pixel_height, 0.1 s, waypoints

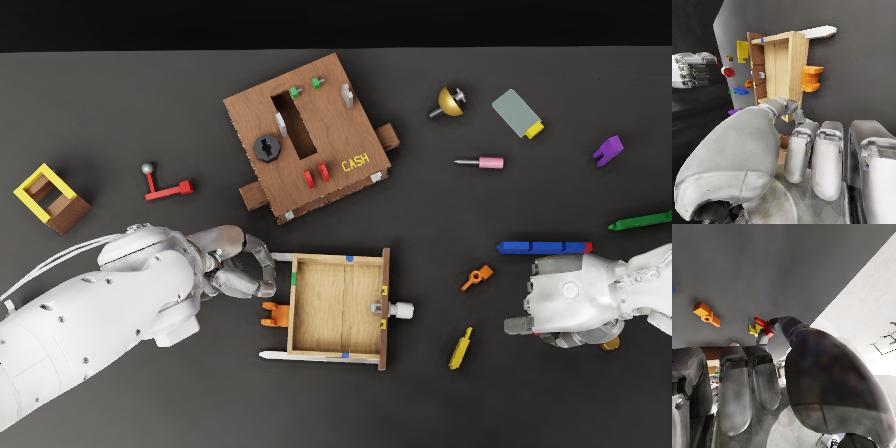R 246 948 82, -6 99 -15, 93 0 -37, 6, tips -44 -84 190, -41 -97 189, -23 -75 100, -5 -78 94, 15 -85 83. L -80 983 152, 63 68 -36, -29 64 71, 0, tips -34 93 187, -35 98 186, -17 77 102, 2 78 96, 21 80 84. Camera 1026, 0 97 23, 100 0 0

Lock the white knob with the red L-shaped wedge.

R529336078500500500494 L275282043501501500500t500500500m500500500
